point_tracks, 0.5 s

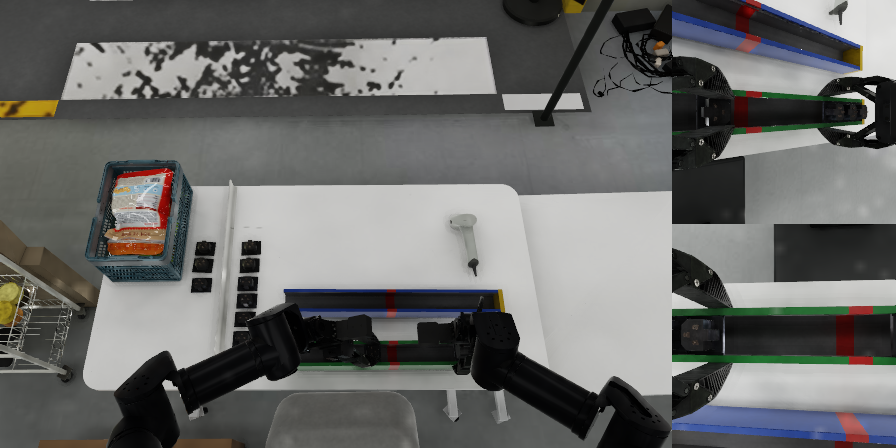R 301 324 1304, 1 44 90, -1 -90 44, 62. L 94 312 1277, 63 34 70, 1 90 -44, 32. Camera 1362, -1 -45 -90
0: (466.5, 341.9, 1.196)
1: (457.9, 370.2, 1.286)
2: (454.4, 337.1, 1.322)
10: (344.0, 342.4, 1.193)
11: (374.7, 361.8, 1.266)
12: (373.8, 340.5, 1.289)

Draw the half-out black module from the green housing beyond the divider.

0: (466.6, 341.8, 1.196)
1: (457.2, 361.7, 1.295)
2: (455.4, 345.2, 1.313)
10: (313.4, 342.6, 1.194)
11: (345.7, 355.4, 1.273)
12: (345.6, 347.2, 1.282)
